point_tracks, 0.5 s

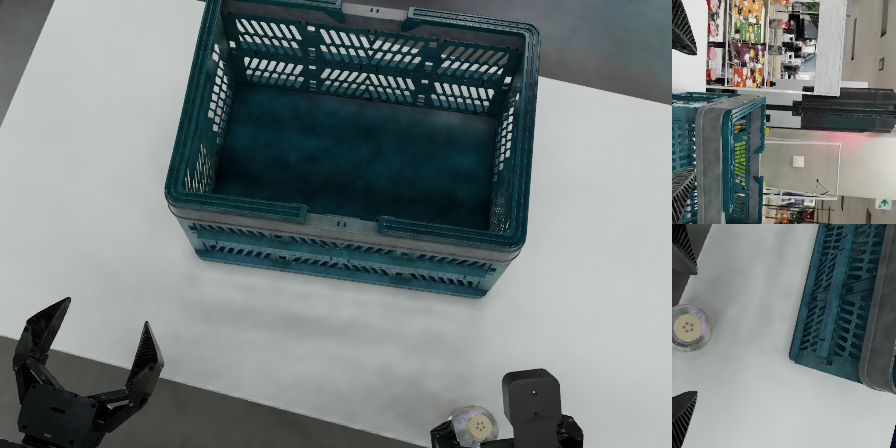R 184 225 949, -5 -19 98, 99 -11 3, 94. L -252 82 907, 29 -91 30, 95 26 -14, 94. Camera 1153, 0 -33 -94
0: (518.6, 463.1, 0.832)
1: (443.6, 419.4, 0.948)
2: (539.0, 408.4, 0.951)
10: (72.1, 399.9, 0.871)
11: (160.3, 310.6, 0.898)
12: (67.9, 282.9, 0.915)

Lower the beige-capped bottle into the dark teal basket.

0: (519.8, 459.6, 0.836)
1: (444.2, 423.5, 0.952)
2: (538.5, 411.0, 0.957)
